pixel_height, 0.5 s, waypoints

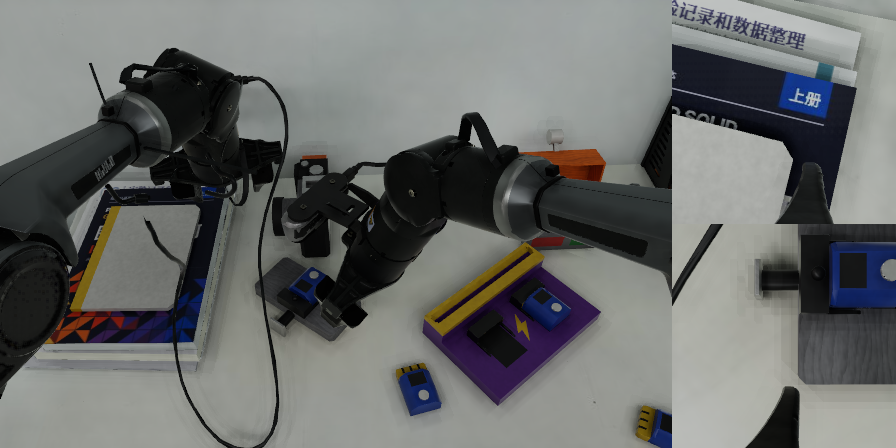R -3 512 371, -31 93 19, 60 3 80, 79. L -157 476 506, -10 90 42, 98 1 22, 63. Camera 581, -3 74 67, 100 4 0

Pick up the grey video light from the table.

R351293064499499499501 L226185105500500500501
